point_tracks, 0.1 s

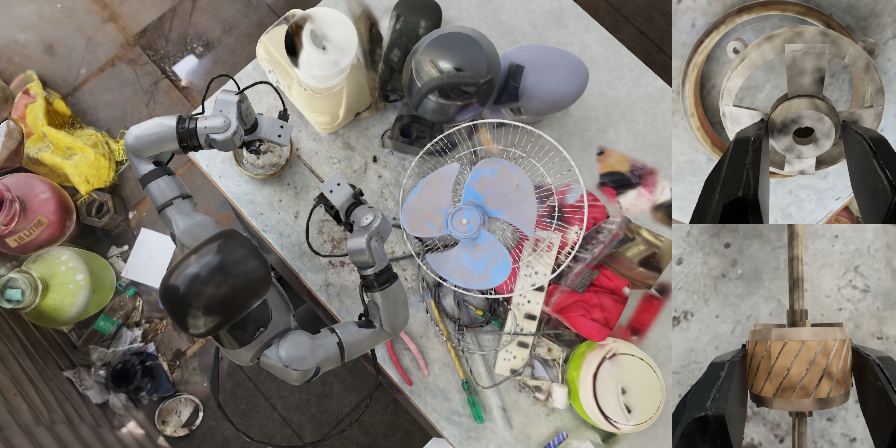R 0 -64 878, -39 -39 83, 73 -69 2, 50. L -170 -179 887, 10 19 98, -21 96 -17, 36. Camera 938, -1 -14 -99
0: (359.9, 215.6, 0.779)
1: (324.6, 206.2, 0.878)
2: (347.3, 184.7, 0.879)
10: (242.6, 120.8, 0.770)
11: (257.4, 156.2, 0.882)
12: (263.4, 133.2, 0.891)

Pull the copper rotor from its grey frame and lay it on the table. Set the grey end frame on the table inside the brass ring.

0: (357.6, 208.3, 0.789)
1: (328.9, 198.8, 0.893)
2: (347.5, 183.2, 0.894)
10: (242.6, 117.7, 0.779)
11: (256.2, 148.3, 0.894)
12: (259.7, 132.0, 0.900)
